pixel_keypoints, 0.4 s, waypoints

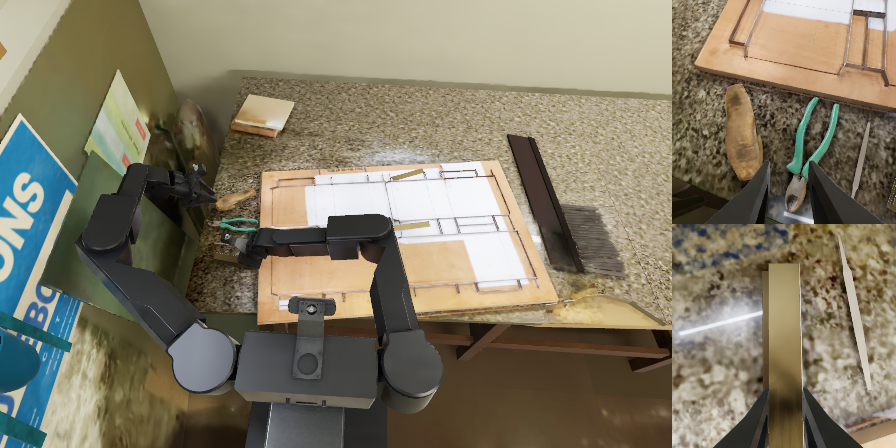R -291 113 1193, -52 37 77, 20 -82 53, 22. L -395 -87 1196, 66 21 73, 32 79 -52, 27. Camera 1088, 2 -56 -83

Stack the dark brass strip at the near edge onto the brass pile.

R422539504406564505409551500 L341444500378470498376449502
